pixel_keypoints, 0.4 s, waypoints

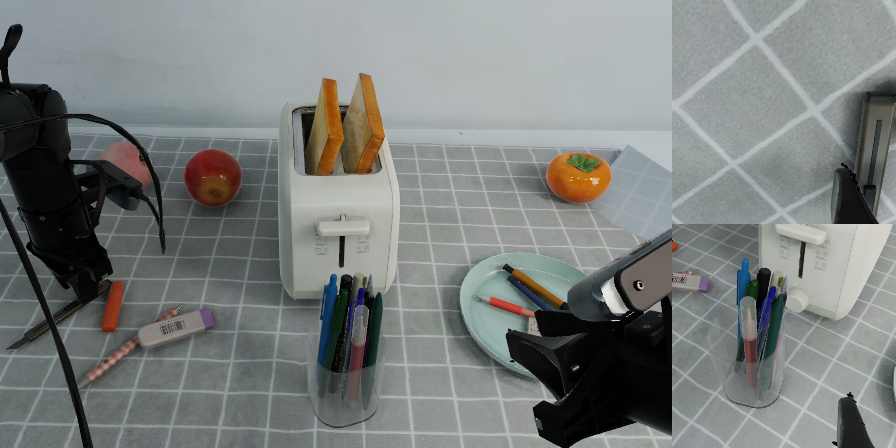R 147 82 406, -46 -8 88, 84 -36 41, 26. L -297 69 649, -7 76 64, 78 44 -44, 27. Camera 525, 3 -74 -67

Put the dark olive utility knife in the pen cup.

R867753500677691498724645503 L226488528260619523240593520
